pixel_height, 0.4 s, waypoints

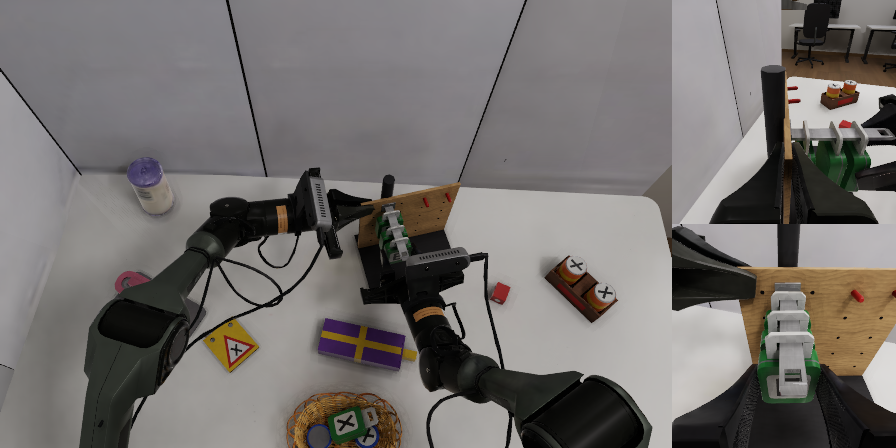R 100 824 372, -21 35 91, 97 -1 23, 44. L 43 782 440, 95 20 23, 23 0 -97, 5. Camera 942, -1 89 46, 100 1 0

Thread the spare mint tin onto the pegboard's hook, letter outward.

R399254118500500500520 L365207161500500501495
